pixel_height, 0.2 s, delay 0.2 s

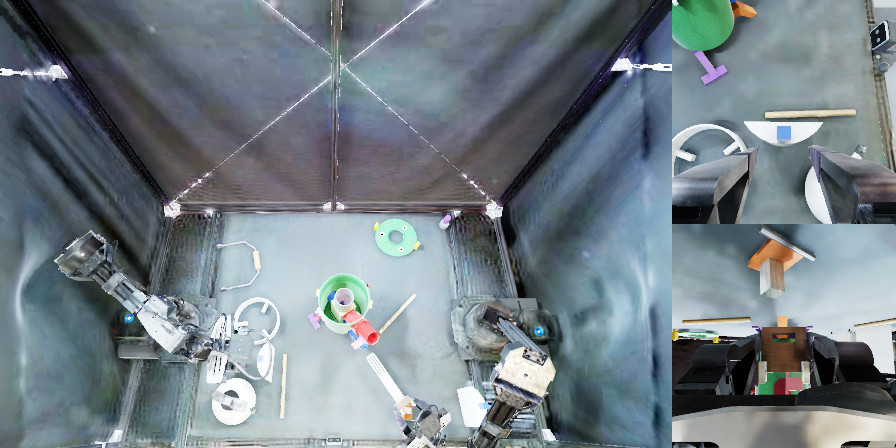R 199 1155 31, -48 49 72, -83 0 -55, 41. L -215 1015 141, 52 86 -3, -3 -2 -100, 38. Camera 1228, 1 89 45, 100 -1 0

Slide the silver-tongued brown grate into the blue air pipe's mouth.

R402400076500501500459 L248356204502500503501
